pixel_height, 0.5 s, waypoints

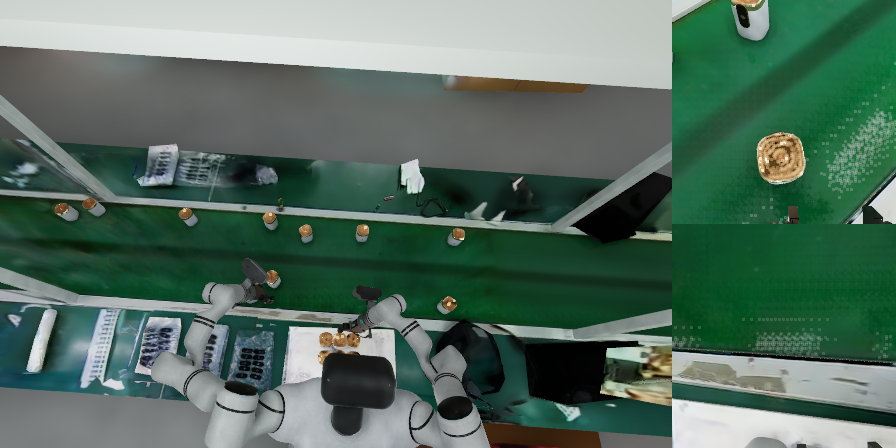R 71 1344 170, -37 92 -11, 93 37 -3, 53. L -234 1277 298, 24 94 24, 72 -1 -70, 58. Camera 1385, 2 91 41, 100 -2 0

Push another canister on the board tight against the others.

R347339041500500500499 L258286108501491500499
